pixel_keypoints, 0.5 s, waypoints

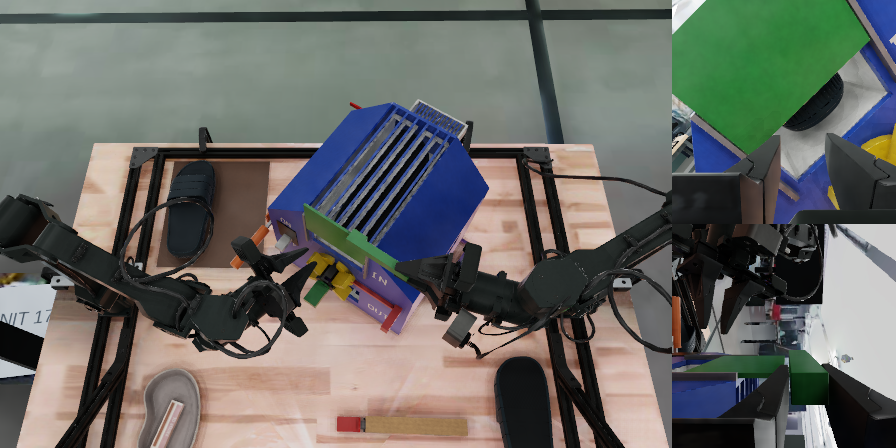R 93 63 698, -95 -27 14, -1 -43 -90, 16. L -48 57 809, 74 -56 38, 45 83 33, 23. Camera 1020, -1 -43 -90

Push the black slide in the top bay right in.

R648609517564577509566569524 L411626502477573500460539517
